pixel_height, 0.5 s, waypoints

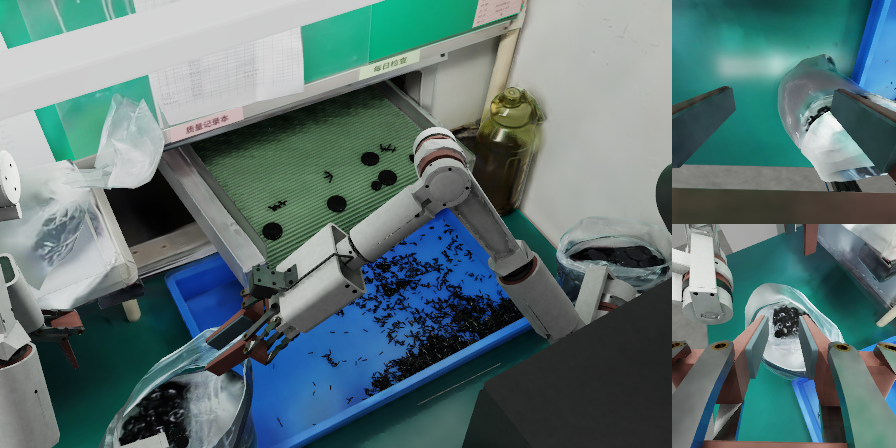R -129 675 408, -74 64 -20, -14 15 98, 28. L -347 721 398, 1 100 1, 86 -2 51, 78. Camera 1014, 0 75 66, 100 0 0

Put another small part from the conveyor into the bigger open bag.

R232304329502515492501 L037380293500500500500
